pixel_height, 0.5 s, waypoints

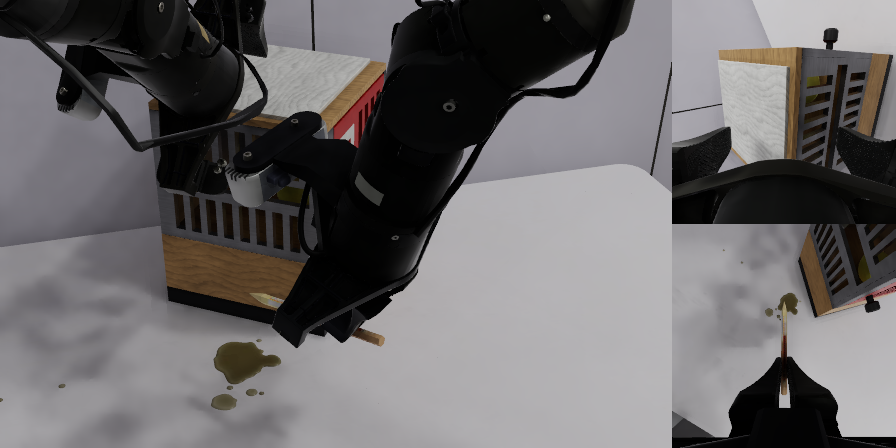R 3 398 557, -22 92 32, 60 -13 79, 7. L -79 319 723, 25 65 72, -21 76 -61, 100. Camera 509, 0 50 86, 100 0 0

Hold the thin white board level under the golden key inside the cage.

R418219154494486500493 L235118184499499500500
